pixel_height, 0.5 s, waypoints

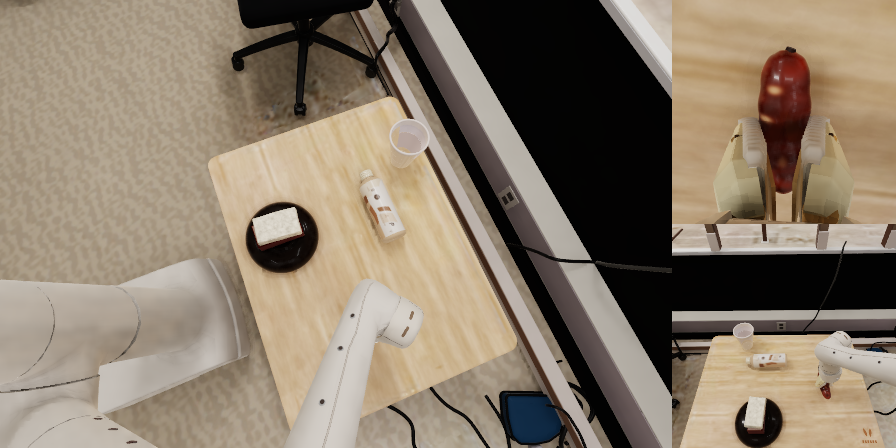R 81 857 -10, -1 100 0, 49 0 -87, 44. Camera 911, 0 97 26, 100 0 0

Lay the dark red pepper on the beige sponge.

R331280126500512499456
